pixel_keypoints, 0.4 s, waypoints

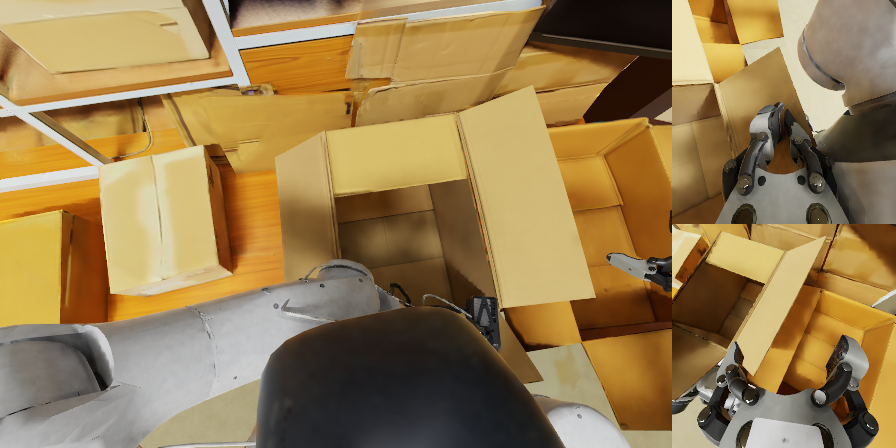R 446 12 544, -44 -50 74, 84 -51 16, 121. L 198 221 562, 79 47 39, -17 78 -60, 0. Camera 950, 0 -27 -96

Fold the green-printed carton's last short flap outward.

R881587500 L565642523621693521620674521
